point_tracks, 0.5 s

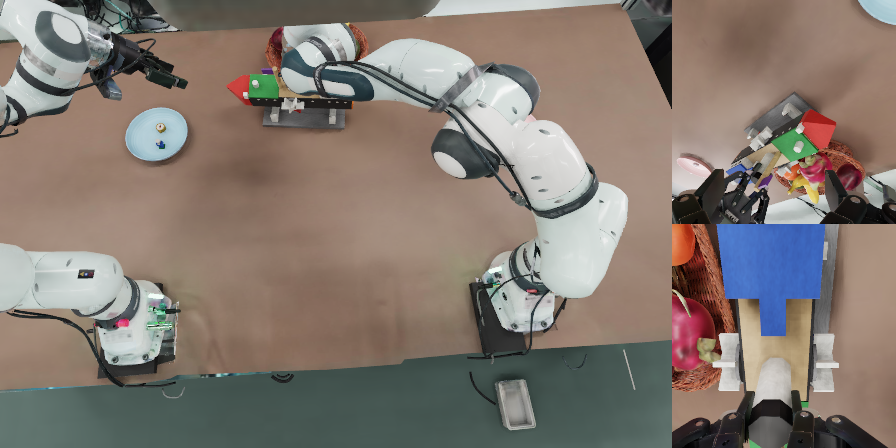R -136 -424 1147, -25 12 96, -2 99 -13, 31. L -396 -372 994, 60 5 80, -61 -62 50, 81. Camera 1121, -1 -34 -94
0: (295.6, 56.3, 1.032)
1: (289.6, 70.0, 1.150)
2: (289.0, 86.4, 1.143)
10: (130.5, 57.9, 0.898)
11: (170.8, 68.0, 1.019)
12: (187.2, 85.4, 0.969)

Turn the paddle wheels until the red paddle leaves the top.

0: (297.3, 61.1, 1.048)
1: (291.0, 79.1, 1.165)
2: (290.7, 85.5, 1.162)
10: (130.7, 57.5, 0.898)
11: (171.1, 67.6, 1.019)
12: (187.4, 84.9, 0.969)
